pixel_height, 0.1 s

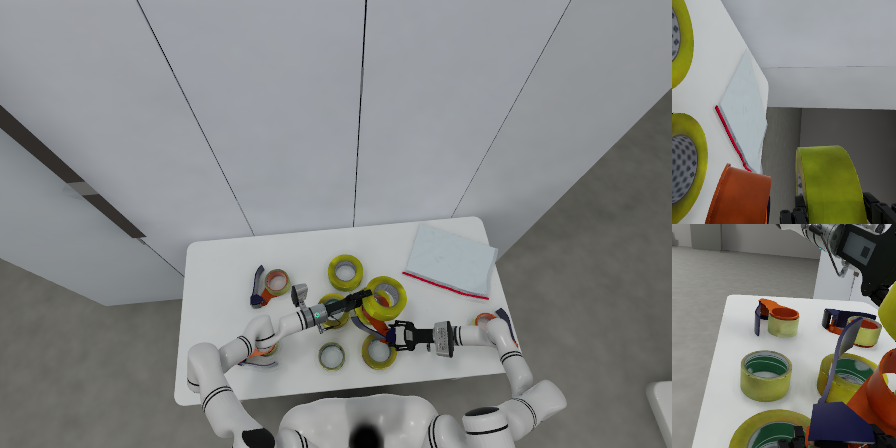R 166 1281 229, -87 48 10, 4 -13 99, 51. L 72 1170 326, 90 22 37, 17 -97 15, 47. Camera 1397, -1 90 45, 100 2 0

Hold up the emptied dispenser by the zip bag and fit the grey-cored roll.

R393335117500500501459 L365297227500500500456
